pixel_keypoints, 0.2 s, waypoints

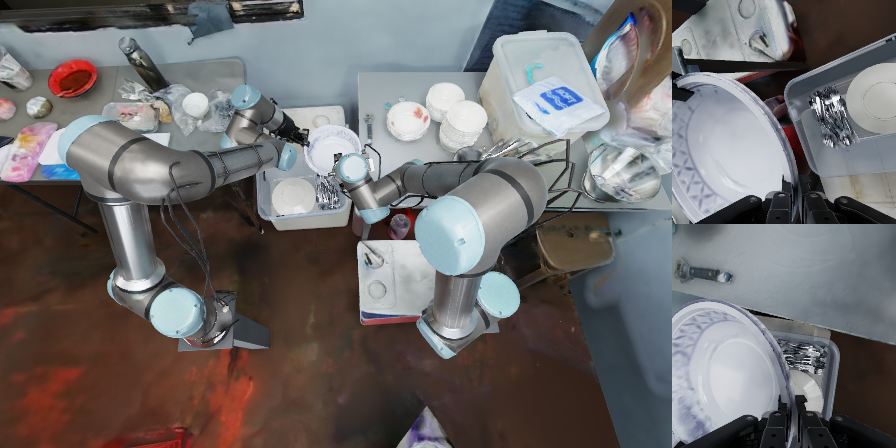R 11 -169 1166, -11 -8 99, 22 97 10, 10. L -109 -286 1206, 48 22 85, -86 -9 51, 10. Camera 1076, -1 -38 -92

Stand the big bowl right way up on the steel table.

R530417457522417462523426461 L467349461484373462489373467
